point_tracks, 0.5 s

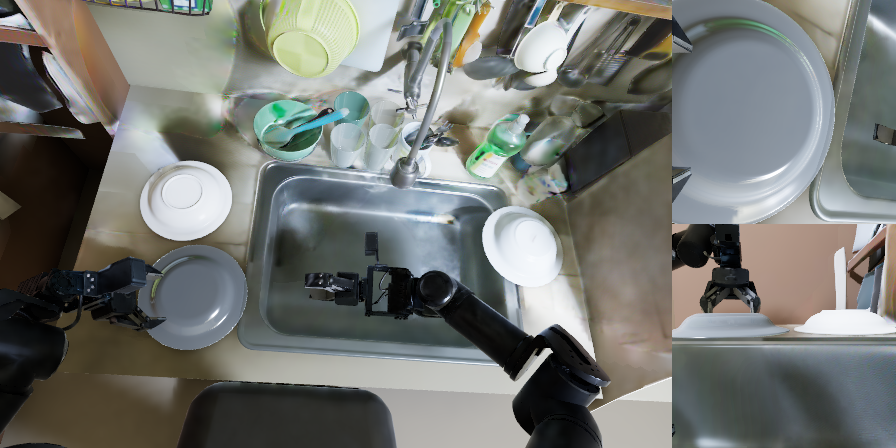R -74 133 838, -100 -5 4, 2 38 93, 107. L -351 148 790, 46 22 86, 21 92 -34, 81. Camera 847, 12 -37 -92
0: (357.7, 290.0, 0.833)
1: (297.6, 279.5, 0.780)
2: (303.7, 293.3, 0.897)
10: (101.2, 294.6, 0.686)
11: (161.1, 324.0, 0.772)
12: (158.1, 274.1, 0.807)

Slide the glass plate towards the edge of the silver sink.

0: (357.6, 289.9, 0.833)
1: (297.5, 279.4, 0.780)
2: (303.6, 293.3, 0.897)
10: (142.3, 283.5, 0.702)
11: (196.4, 313.4, 0.787)
12: (192.5, 265.7, 0.822)
